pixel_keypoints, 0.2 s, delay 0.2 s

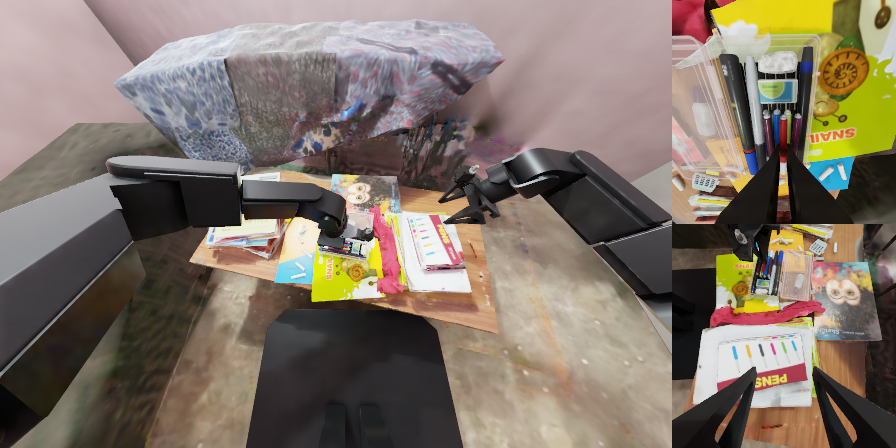R 282 -34 480, -55 39 74, 7 -86 51, 63. L -3 59 572, 4 52 85, -22 84 -50, 7. Base. Camera 572, -4 -51 -86

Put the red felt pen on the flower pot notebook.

R666442500613499504606463496 L497492484498529489499521482 B500500500
